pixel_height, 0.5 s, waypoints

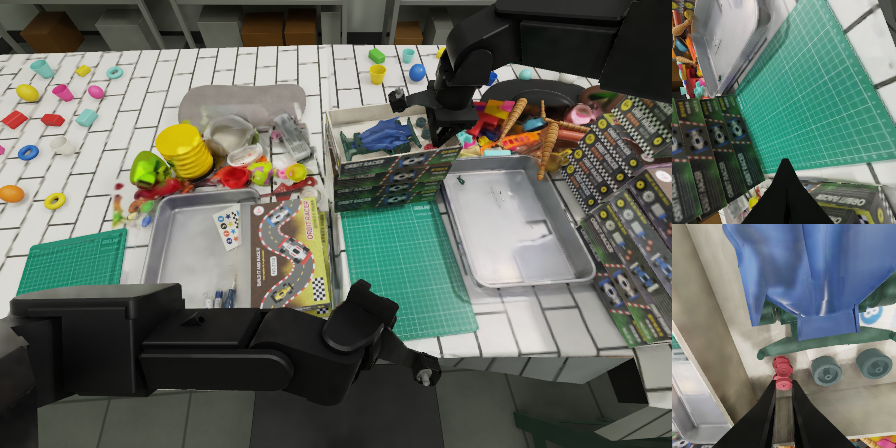R 190 420 420, 1 100 -1, -1 1 100, 12. L 71 468 121, 47 69 55, -31 71 -63, 0. Base. Camera 580, -1 87 49, 100 1 0

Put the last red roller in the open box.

R436140155501500500494 L384303112500500500500 B500500500
